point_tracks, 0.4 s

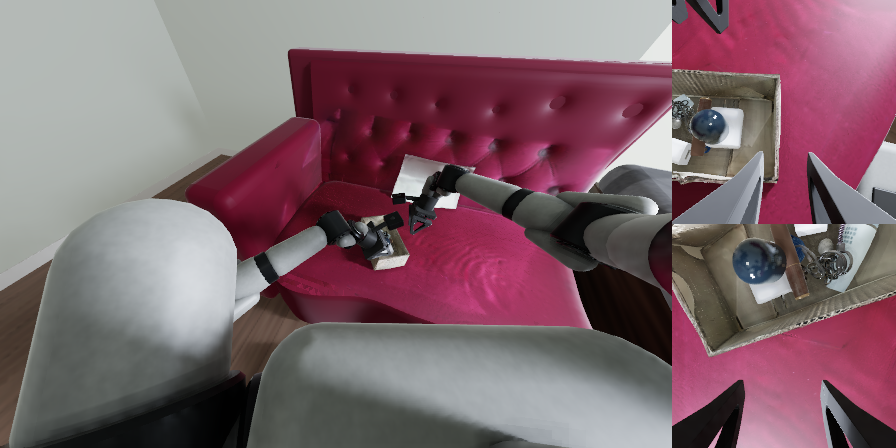R 273 12 710, -22 79 58, 21 -54 81, 49. L 156 79 623, 69 39 61, 21 70 -69, 28. Base. Camera 643, 0 -69 -72
0: (428.8, 198.5, 0.641)
1: (413.4, 232.9, 0.682)
2: (411.3, 222.2, 0.739)
10: (362.4, 235.5, 0.550)
11: (388.7, 255.4, 0.606)
12: (382.8, 243.3, 0.639)
base: (0.000, 0.000, 0.000)

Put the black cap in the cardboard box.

0: (429.4, 198.0, 0.640)
1: (414.1, 232.6, 0.681)
2: (412.0, 221.8, 0.738)
10: (360.3, 233.5, 0.542)
11: (387.2, 254.0, 0.598)
12: (381.1, 241.4, 0.633)
